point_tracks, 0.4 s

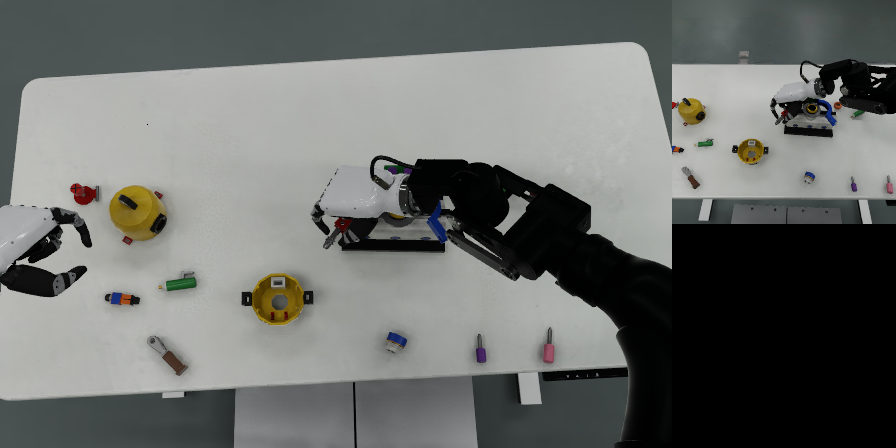R -4 21 896, -38 73 57, -81 -56 17, 19, tips -41 129 186, -45 169 205, -49 122 151, -69 128 142, -89 134 133. L -320 41 762, 65 23 72, 11 -97 21, 24, tips 37 99 198, 41 158 210, 44 111 155, 65 115 148, 87 119 142. Camera 959, 0 -30 -95
0: (366.2, 176.3, 0.827)
1: (344.2, 245.6, 0.893)
2: (323.2, 231.1, 0.899)
3: (-0.041, 0.129, 0.186)
4: (-0.045, 0.169, 0.205)
5: (-0.049, 0.122, 0.151)
6: (-0.069, 0.128, 0.142)
7: (-0.089, 0.134, 0.133)
10: (-16.3, 235.8, 0.676)
11: (88.5, 239.7, 0.767)
12: (81.5, 273.6, 0.758)
13: (0.037, 0.099, 0.198)
14: (0.041, 0.158, 0.210)
15: (0.044, 0.111, 0.155)
16: (0.065, 0.115, 0.148)
17: (0.087, 0.119, 0.142)

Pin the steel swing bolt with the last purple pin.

0: (369.0, 169.5, 0.820)
1: (348.3, 241.1, 0.884)
2: (323.8, 224.2, 0.892)
10: (-16.3, 235.8, 0.676)
11: (88.6, 239.4, 0.767)
12: (81.5, 274.0, 0.758)
